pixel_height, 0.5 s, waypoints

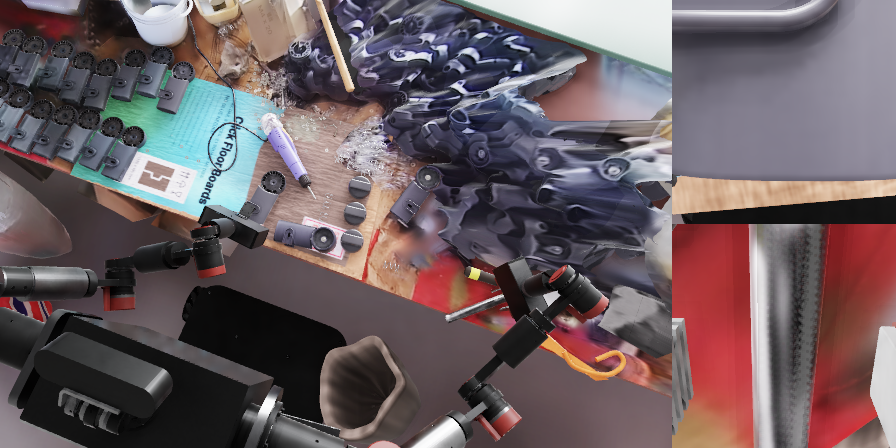R 405 1249 140, -8 100 -3, 35 0 -94, 43. L -221 1243 333, 15 94 31, 90 1 -44, 54. Camera 1304, 0 97 26, 100 0 0

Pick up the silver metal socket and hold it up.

R497301024500500500499 L252226036499500500459
